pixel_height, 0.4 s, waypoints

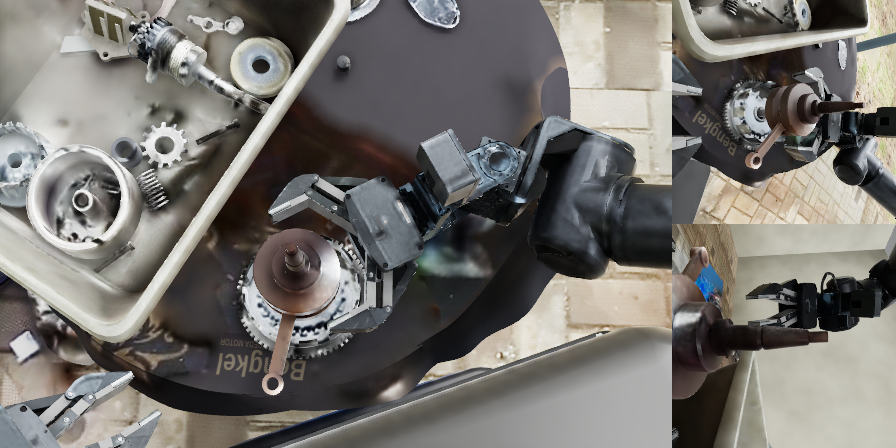R -45 707 101, -88 -8 -47, -47 4 88, 107. L -168 665 -9, 60 64 47, 62 0 -79, 32. Camera 797, 0 98 21, 100 0 0

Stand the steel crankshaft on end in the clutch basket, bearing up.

R320261095500499500499 L127408132500500500501
